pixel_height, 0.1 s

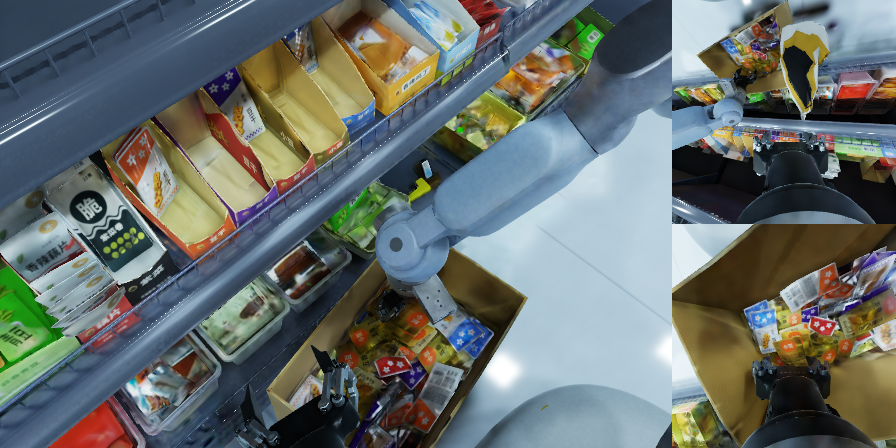R 134 919 395, 10 99 13, -87 15 -47, 81. L -55 557 170, -31 60 74, -85 19 -50, 75. Camera 1179, 0 85 53, 100 0 0

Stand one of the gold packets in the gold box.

R409309254500500500501 L283370621500500500501
